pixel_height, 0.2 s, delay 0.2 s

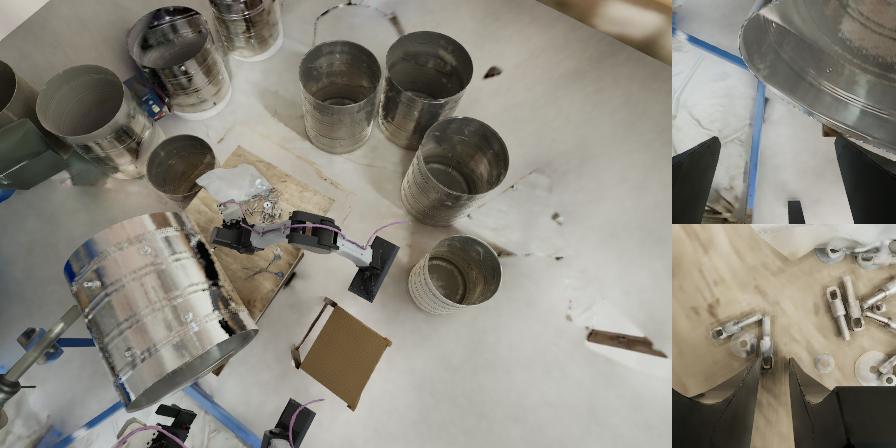R -352 1305 406, -36 64 68, 89 3 45, 22. L -425 1020 -188, -72 56 41, 49 0 87, 87. Camera 1324, 0 95 30, 100 0 0

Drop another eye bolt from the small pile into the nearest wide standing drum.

R239226025500500501478 L162424305500500500501
